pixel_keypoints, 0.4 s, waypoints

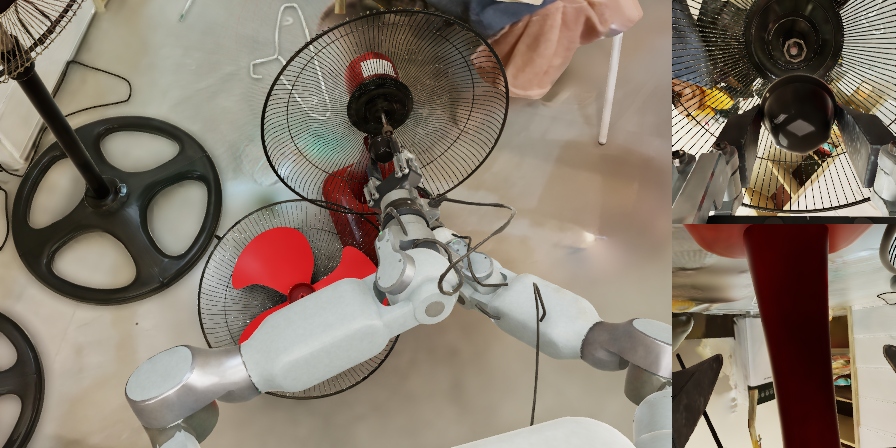R 119 -60 1431, -49 -58 65, -85 47 -22, 101. L 76 -121 1094, -12 -69 71, -64 60 48, 46. Camera 1433, 0 -41 -91

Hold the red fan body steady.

R586501505578432505529473504 L561463499543395489552383509
